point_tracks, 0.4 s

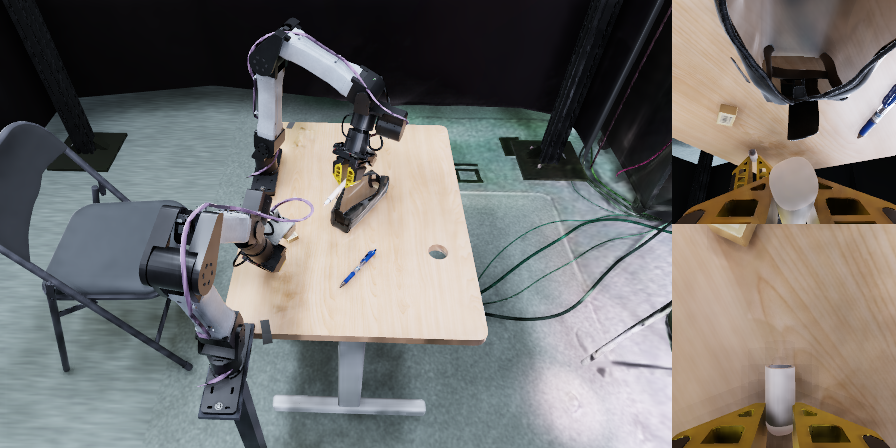R -151 92 1176, 20 36 91, 86 38 -34, 11. L 23 -105 1218, -27 90 33, 86 38 -34, 12. Camera 953, 0 -68 -73
0: (256.4, 246.0, 1.066)
1: (268.4, 259.3, 1.181)
2: (278.8, 264.4, 1.171)
10: (358.6, 136.3, 1.177)
11: (350.5, 184.6, 1.212)
12: (339.6, 180.1, 1.223)

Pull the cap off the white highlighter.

0: (256.8, 252.7, 1.077)
1: (271.8, 265.9, 1.189)
2: (278.4, 269.3, 1.182)
10: (358.6, 136.3, 1.177)
11: (348.5, 183.8, 1.214)
12: (341.6, 180.9, 1.221)
